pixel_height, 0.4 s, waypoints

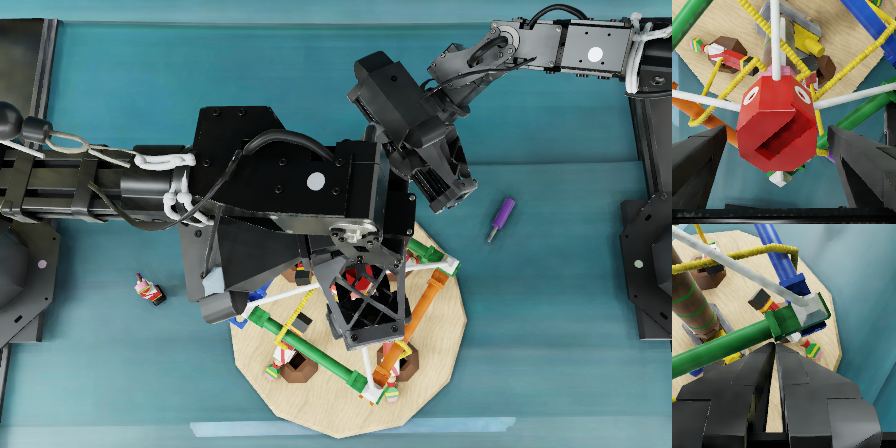R 27 590 208, -61 68 -41, -56 0 83, 0. L 18 518 108, 0 100 0, -21 0 98, 59. Camera 775, 1 96 28, 100 -1 0

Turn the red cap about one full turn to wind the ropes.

R358192185 L352270258500500500474
